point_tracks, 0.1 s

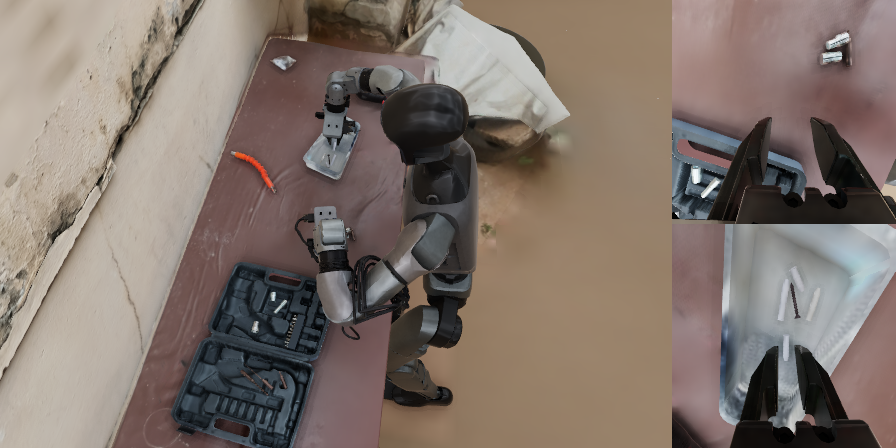R -5 -228 1468, -4 71 70, -99 -12 6, 14. L -22 68 1240, -2 22 97, 100 -5 4, 36. Camera 1119, 1 -56 -83
0: (336.0, 103.2, 1.384)
1: (340.3, 141.9, 1.467)
2: (328.1, 140.5, 1.469)
10: (327.1, 243.9, 1.123)
11: (338.8, 252.8, 1.241)
12: (314.5, 254.1, 1.239)

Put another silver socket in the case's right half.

0: (337.9, 101.6, 1.385)
1: (344.4, 139.9, 1.469)
2: (330.1, 138.4, 1.473)
10: (335.3, 238.8, 1.131)
11: (344.8, 246.1, 1.250)
12: (320.7, 248.0, 1.246)
